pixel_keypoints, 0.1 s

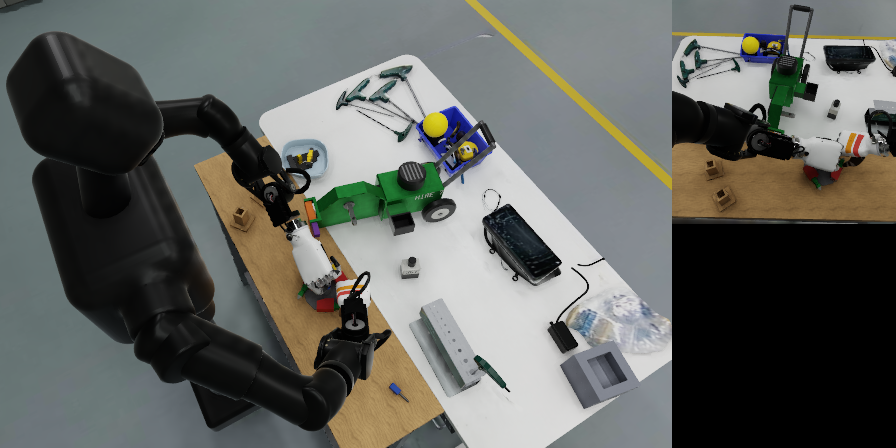R 12 210 1331, -39 45 81, 7 -86 51, 9, tips -40 133 182, -45 167 202, -47 126 145, -65 132 133, -87 137 128. L -27 145 1319, 27 58 77, 12 77 -62, 24, tips 36 108 196, 39 168 208, 41 119 149, 61 124 139, 84 127 136. Camera 1270, 0 -50 -86

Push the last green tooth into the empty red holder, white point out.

R525599500503637497504611503t500500500i500500500 L475549500489592506489581494i500500500m500500500r500500500
